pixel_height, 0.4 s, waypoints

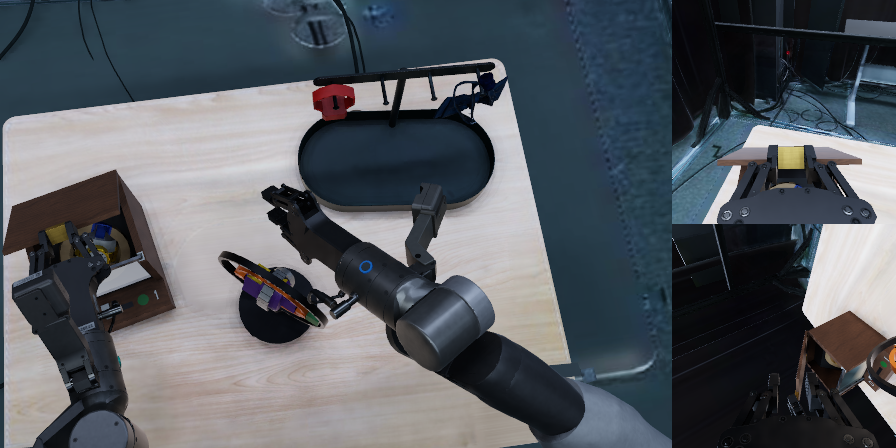R -68 835 285, -65 46 60, 16 86 -49, 25. L -325 875 262, -36 17 92, 93 1 37, 24. Camera 1121, 0 95 30, 100 0 0

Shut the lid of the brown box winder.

R275205287500500500501 L076267206499500500496
